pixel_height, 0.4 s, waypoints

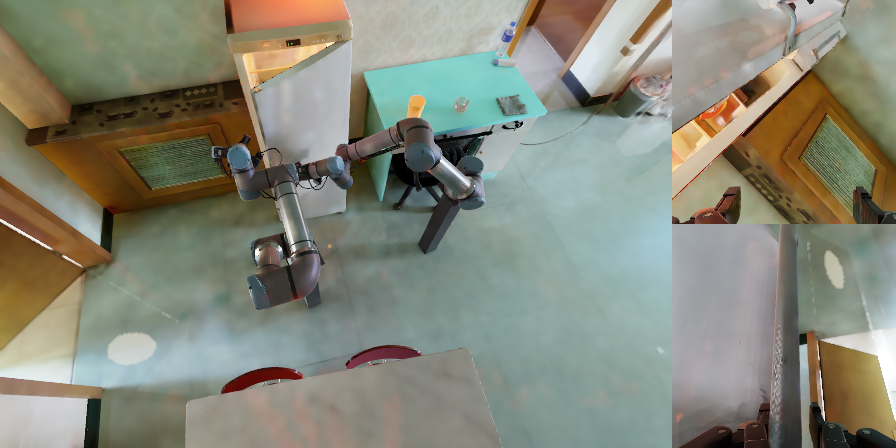R -253 1407 1001, -85 51 13, -15 0 -99, 33. L -408 1164 968, -26 69 68, -54 48 -69, 88. Camera 1579, 0 88 47, 100 0 0

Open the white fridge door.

R289181176500490501501 L239150412506495495500
